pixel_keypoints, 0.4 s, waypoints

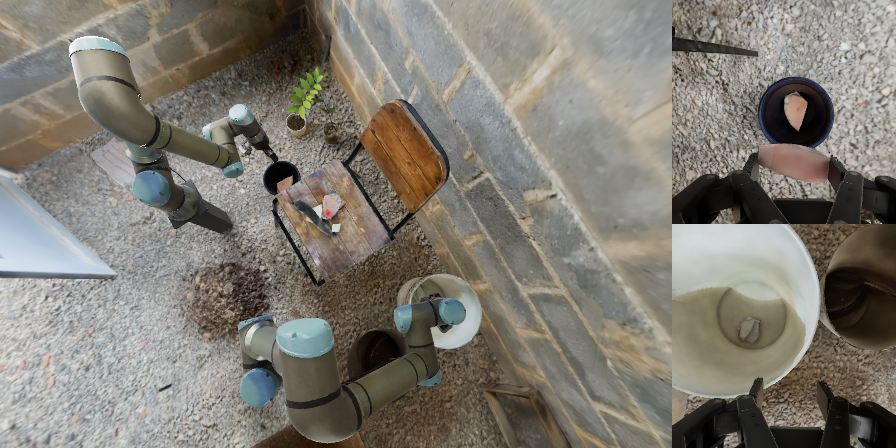R 323 322 1122, -4 23 97, -82 55 -17, 57. L -301 -317 1315, 14 25 96, -66 -70 28, 70. Camera 1620, -1 -19 -98

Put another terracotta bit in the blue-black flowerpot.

R592624500590612501573631499 L444401625446410612454425617
